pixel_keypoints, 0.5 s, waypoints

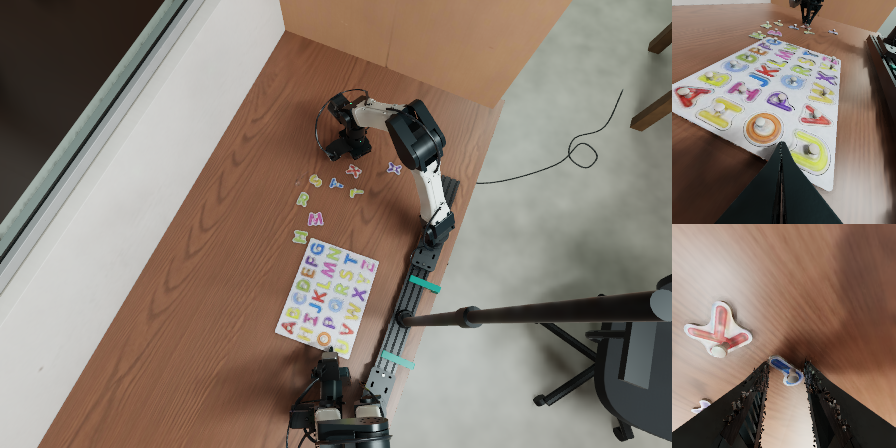R 63 -239 1223, 1 28 96, -51 -83 24, 36. L -12 361 1036, 0 -71 71, 99 -10 -10, 0. Camera 1115, 0 -29 -96

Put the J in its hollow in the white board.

R521361497524400496513378498 L495756504500694513493695513
